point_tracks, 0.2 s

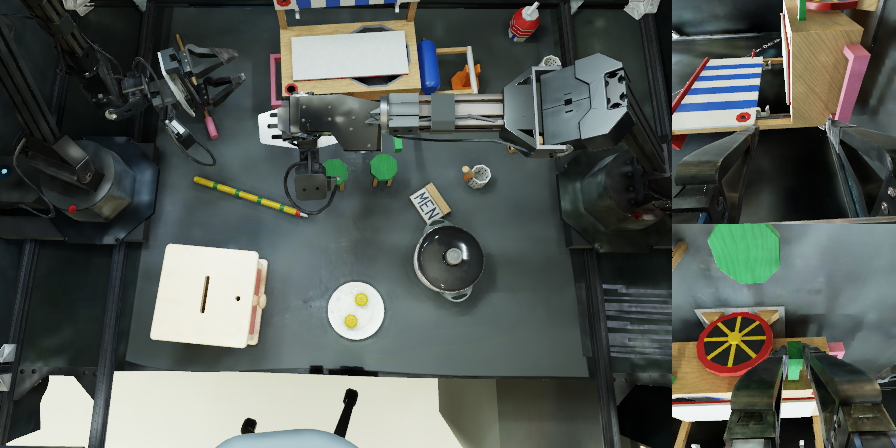R -41 -167 768, 0 -12 99, -100 6 1, 12. L -175 -273 779, 96 -26 5, 1 23 97, 59. Camera 818, -1 -22 -97
0: (307.6, 119.3, 0.649)
1: (321.1, 126.5, 0.768)
2: (302.8, 127.5, 0.768)
10: (167.6, 84.1, 0.773)
11: (240.3, 79.7, 0.818)
12: (230.1, 54.0, 0.741)

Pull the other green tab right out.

0: (309.3, 133.6, 0.641)
1: (318.7, 138.8, 0.761)
2: (306.7, 139.5, 0.760)
10: (167.6, 84.0, 0.773)
11: (240.3, 79.8, 0.818)
12: (230.0, 53.8, 0.741)
